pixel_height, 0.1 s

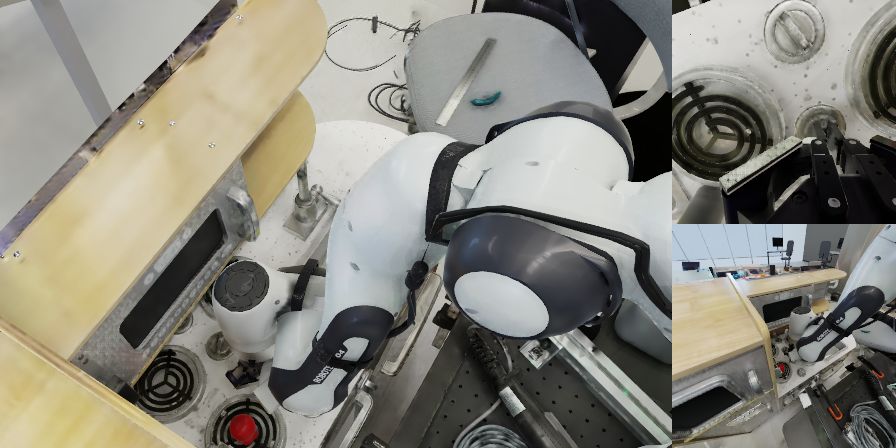R -119 1026 308, 0 100 -1, -74 0 -67, 9. Camera 1054, 0 86 50, 100 0 0

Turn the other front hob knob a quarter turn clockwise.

R266371028500549500491
